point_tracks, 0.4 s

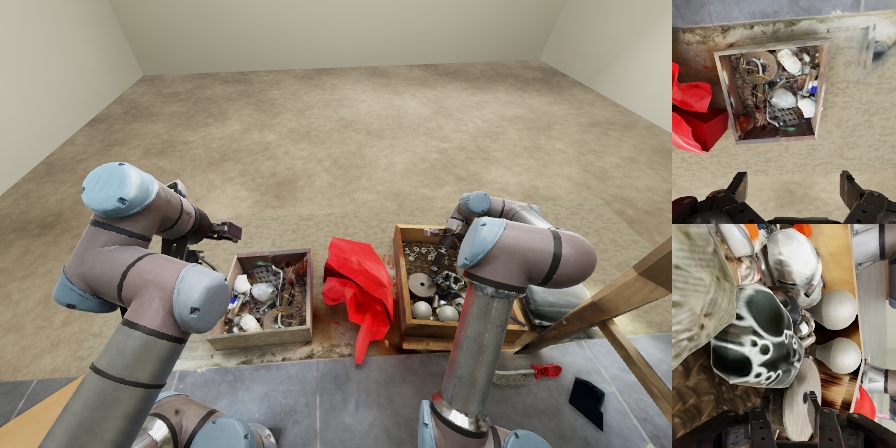R 348 183 1018, -49 87 -1, -38 -22 -90, 38. L -283 35 665, 2 26 97, -100 1 2, 87. Camera 922, -2 -69 -72
0: (447.4, 245.6, 1.019)
1: (431.9, 274.8, 1.044)
2: (430.8, 273.9, 0.992)
10: (190.6, 225.9, 0.549)
11: (194.9, 238.8, 0.666)
12: (239.4, 238.6, 0.664)

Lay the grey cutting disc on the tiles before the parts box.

0: (445.4, 249.4, 1.020)
1: (429.5, 278.2, 1.027)
2: (429.0, 277.8, 1.009)
